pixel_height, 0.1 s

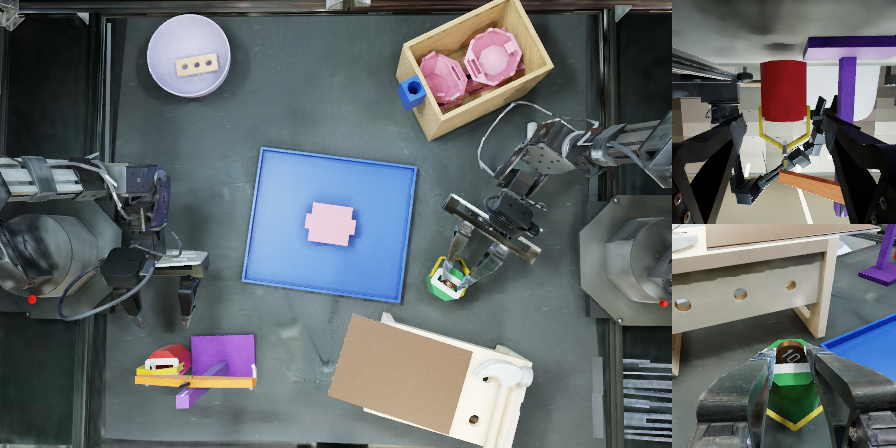R 154 780 -31, -54 14 -83, -84 1 55, 22. L -286 776 -97, 0 30 -95, 100 0 0, 60. Camera 853, -3 100 7, 100 3 0

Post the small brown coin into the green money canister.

R453279073500500500497 L163322076500500500501
